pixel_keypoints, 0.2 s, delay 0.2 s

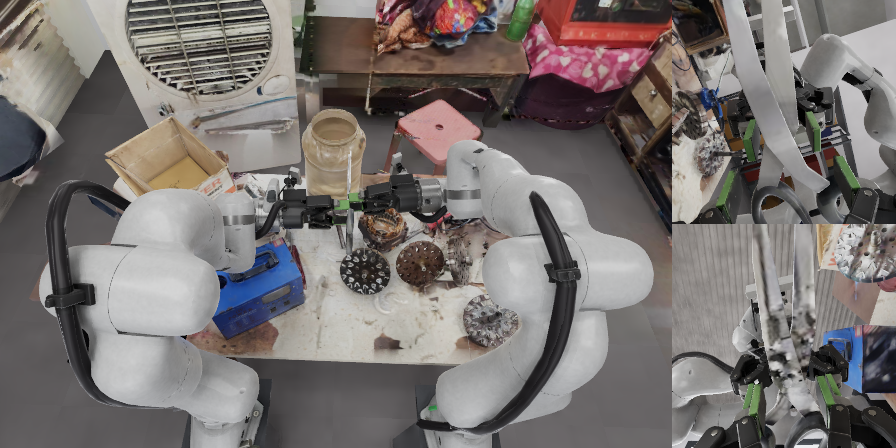R 39 -54 1018, -99 9 -6, -2 40 92, 51. L 32 -28 1007, 100 -2 3, 2 -40 -92, 85. Camera 1170, 2 -55 -83

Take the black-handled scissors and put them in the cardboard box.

R562462500516465518515472482 L468485501517469497515496504
